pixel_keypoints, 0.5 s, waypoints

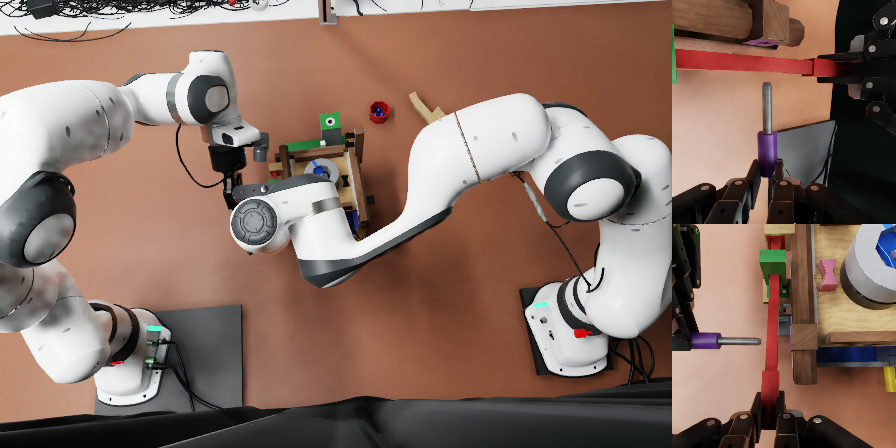R -129 27 1015, -3 8 100, 99 -13 4, 15. L -223 -19 1050, 7 91 41, 8 41 -91, 16. Camera 1171, -1 -35 -94

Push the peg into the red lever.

R437510496439515497448513496 L395413500402490507404485493
